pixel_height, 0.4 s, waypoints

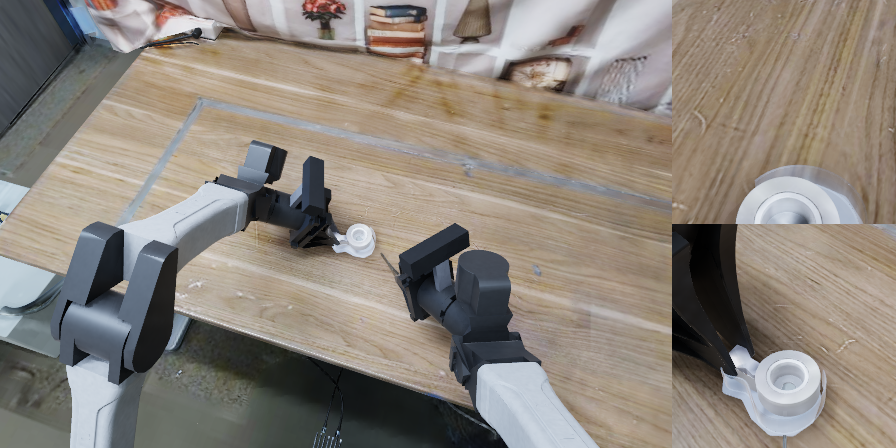R 108 664 271, -46 49 74, 86 1 52, 6. L -5 718 379, 87 50 1, 2 -1 -100, 17. Camera 733, 0 87 49, 100 0 0

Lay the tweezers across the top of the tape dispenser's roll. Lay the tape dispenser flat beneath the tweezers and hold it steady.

R385256064500500500494 L333237015500500500483
